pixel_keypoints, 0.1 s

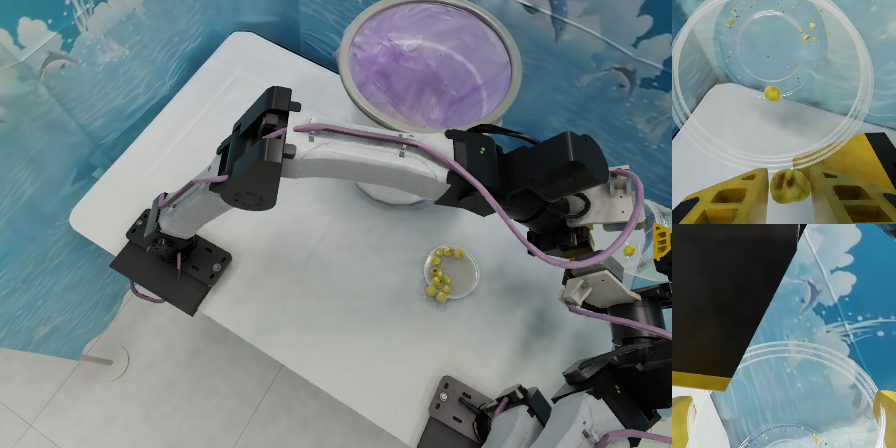R 391 27 573, 12 -89 43, 44 -34 -83, 93. L 352 16 592, 82 33 46, -15 91 -39, 21. Camera 758, 1 -40 -92

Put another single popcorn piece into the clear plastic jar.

R800661500747546495825510506 L711462485767524481764488478
